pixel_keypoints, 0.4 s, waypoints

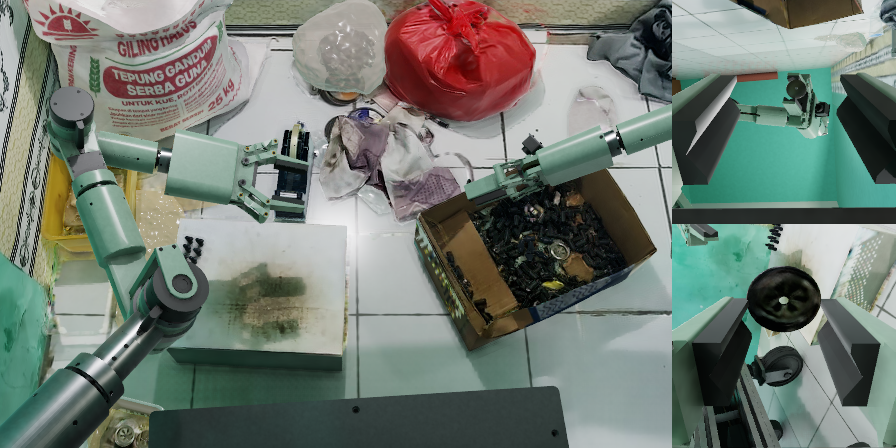R 214 -46 1149, -88 34 32, 39 17 90, 34. L -56 -56 1153, 95 18 25, 9 -94 33, 50. Camera 1355, 0 -40 -92

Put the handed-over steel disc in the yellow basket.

R654415532576434501576447500 L437423532517395501514465506
